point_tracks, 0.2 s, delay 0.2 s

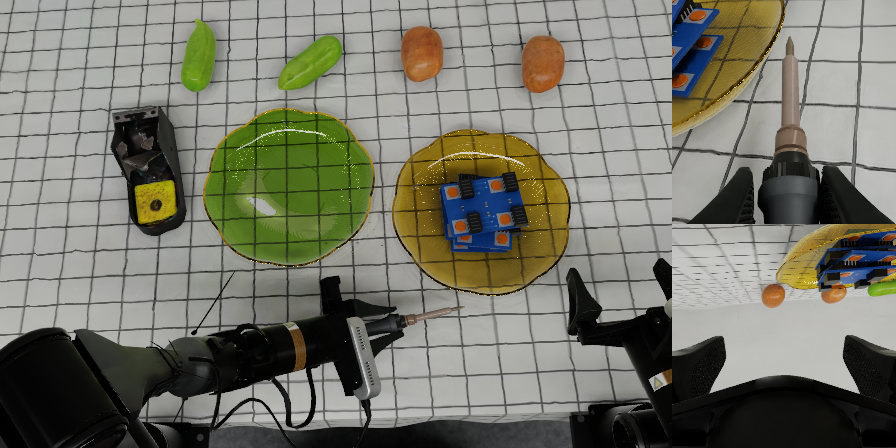R 332 60 730, -12 -75 65, -99 10 -6, 100. L 69 129 800, 86 -10 50, 23 95 -20, 26. Camera 861, -5 -34 -94
0: (665.8, 367.0, 0.653)
1: (667.7, 269.5, 0.734)
2: (569.3, 280.1, 0.726)
10: (306.9, 342.8, 0.740)
11: (393.9, 342.2, 0.795)
12: (385.2, 307.3, 0.804)

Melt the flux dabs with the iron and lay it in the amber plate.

0: (670.8, 353.8, 0.635)
1: (663.0, 271.1, 0.735)
2: (570.5, 268.8, 0.713)
10: (315.7, 340.1, 0.677)
11: (404.0, 317.4, 0.738)
12: (398.8, 301.2, 0.740)
